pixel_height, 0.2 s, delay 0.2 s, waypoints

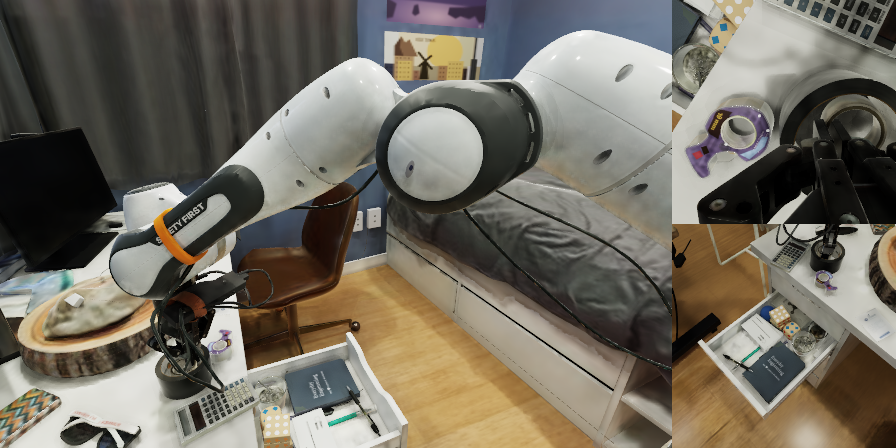R -298 478 500, 3 100 -2, -54 0 -84, 7. Camera 526, -1 37 93, 100 3 0

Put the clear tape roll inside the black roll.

R190366025502500502493
